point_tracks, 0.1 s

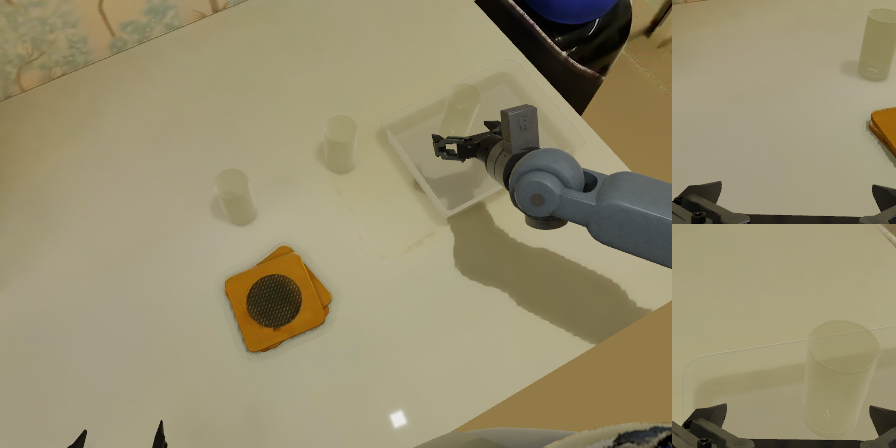R 224 -173 1005, -21 -40 89, 96 -25 11, 99. L -296 282 769, -9 -49 87, 99 -11 4, 103. Camera 971, 0 -41 -91
0: (488.1, 147.5, 0.898)
1: (427.4, 137.0, 0.998)
2: (488.3, 121.8, 1.012)
10: (100.0, 505.2, 0.665)
11: (168.6, 419.8, 0.771)
12: (79.9, 430.5, 0.766)

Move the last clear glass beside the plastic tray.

0: (503.4, 144.5, 0.899)
1: (442.7, 131.9, 1.000)
2: (505.1, 119.4, 1.012)
